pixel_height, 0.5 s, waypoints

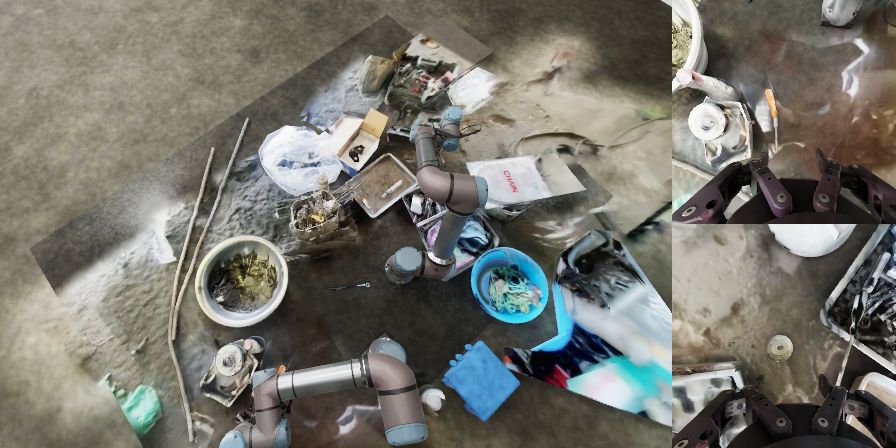R 533 1570 986, -1 100 0, -44 0 -90, 85. L -289 1410 -268, 0 100 0, 73 0 -68, 75. Camera 1683, 0 94 34, 100 0 0

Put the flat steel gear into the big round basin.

R441155064500499500501 L257424273500500500501
